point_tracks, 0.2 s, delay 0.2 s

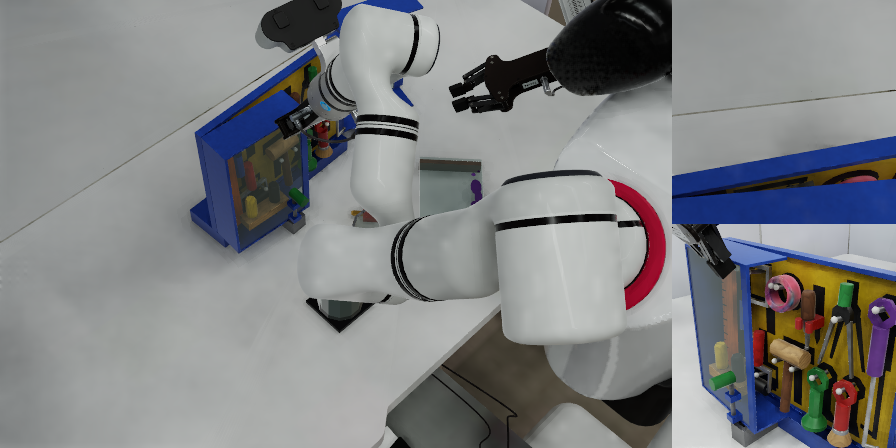R 176 -180 1246, -91 30 30, -6 -80 60, 22. L -50 -125 1131, -33 14 93, 81 -46 36, 0. Camera 1050, 0 -60 -80
0: (543.7, 67.0, 1.210)
1: (462.9, 107.6, 1.234)
2: (458.5, 86.3, 1.259)
10: (326.6, 100.7, 1.019)
11: (303.1, 122.8, 1.134)
12: (290.1, 129.4, 1.127)

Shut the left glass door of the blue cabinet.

0: (543.8, 67.0, 1.210)
1: (462.9, 107.4, 1.234)
2: (458.6, 86.5, 1.259)
10: (323.0, 90.7, 1.027)
11: (300.4, 112.8, 1.142)
12: (287.5, 119.2, 1.135)
